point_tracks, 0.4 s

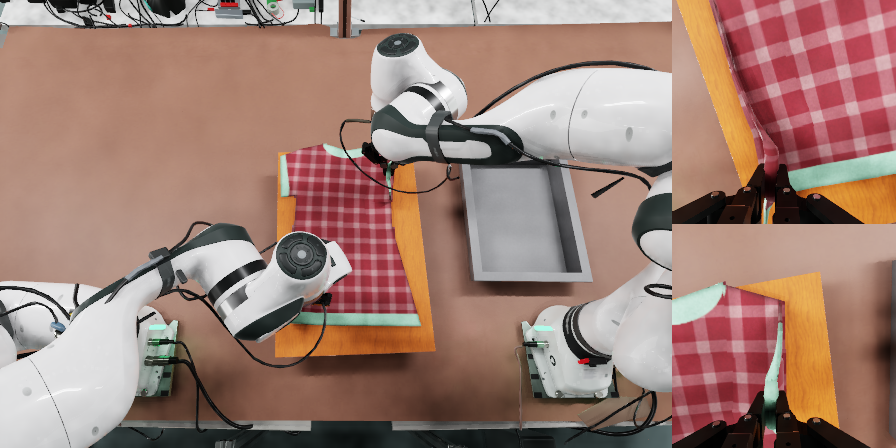R 128 -132 967, 8 46 88, 99 7 -13, 12. L -78 160 871, -8 33 94, 96 29 -2, 12. Camera 1038, -1 -35 -94
0: (390.8, 136.7, 0.861)
1: (382.3, 168.9, 0.969)
2: (395.6, 169.5, 0.965)
10: (300.4, 287.5, 0.759)
11: (307.4, 299.6, 0.871)
12: (293.4, 295.4, 0.872)

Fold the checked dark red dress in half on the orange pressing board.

0: (360.8, 139.5, 0.901)
1: (372.1, 171.0, 1.001)
2: (379.9, 170.1, 0.993)
10: (333.9, 288.9, 0.783)
11: (318.7, 299.5, 0.890)
12: (310.5, 296.5, 0.886)
